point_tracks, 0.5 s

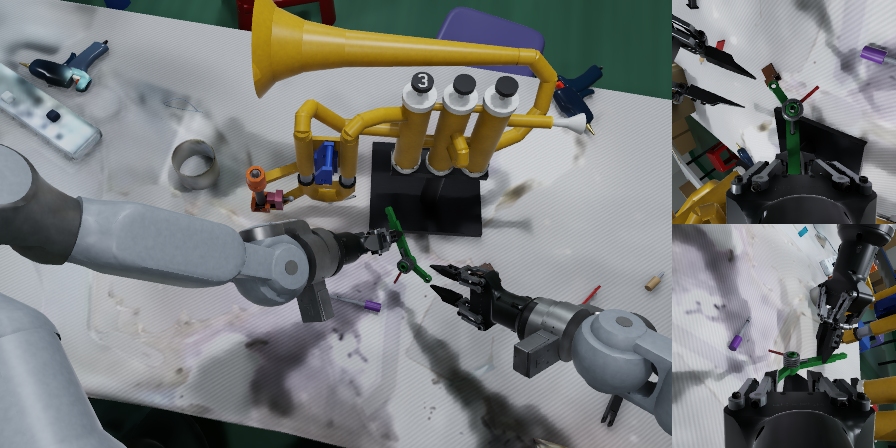R 160 87 932, -63 -26 73, -9 -91 -39, 34. L 99 20 972, 63 -12 76, -75 15 65, 16. Camera 1046, 0 -42 -91
0: (497.6, 305.2, 0.844)
1: (435.9, 292.9, 0.943)
2: (435.2, 263.3, 0.922)
10: (351.1, 246.8, 0.880)
11: (386.5, 237.2, 0.983)
12: (403.8, 234.3, 0.960)

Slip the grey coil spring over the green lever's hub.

0: (518.0, 277.4, 0.808)
1: (470.1, 282.1, 0.923)
2: (461.6, 250.0, 0.912)
10: (351.0, 246.7, 0.880)
11: (390.2, 236.4, 0.978)
12: (399.9, 234.8, 0.965)
